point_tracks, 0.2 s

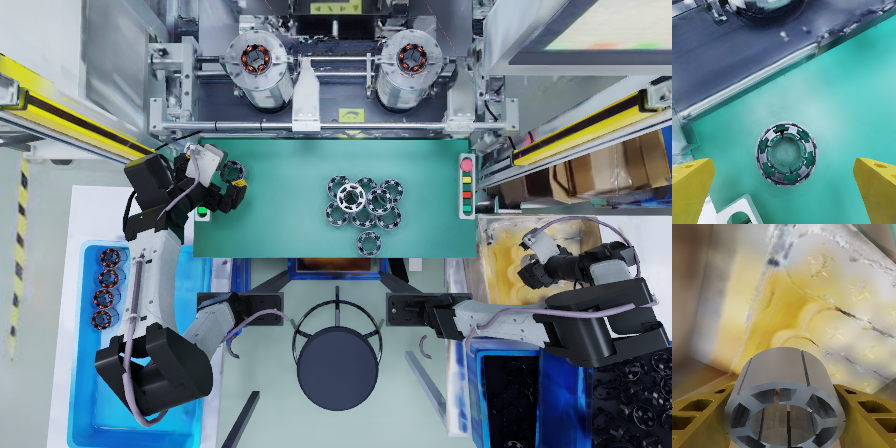R 519 109 922, -3 7 100, 84 -55 6, 60. L -257 -115 791, 33 -52 79, 87 50 -3, 93. Camera 1078, 0 -5 -100
0: (566.0, 268.1, 0.802)
1: (522.6, 274.3, 0.919)
2: (547.2, 257.3, 0.924)
10: (185.3, 197.2, 0.696)
11: (242.7, 185.3, 0.789)
12: (199.4, 160.2, 0.793)

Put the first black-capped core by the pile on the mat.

0: (562.3, 264.6, 0.792)
1: (519.8, 271.4, 0.909)
2: (542.6, 255.0, 0.915)
10: (193.2, 194.7, 0.720)
11: (247.7, 183.0, 0.813)
12: (205.2, 158.7, 0.816)
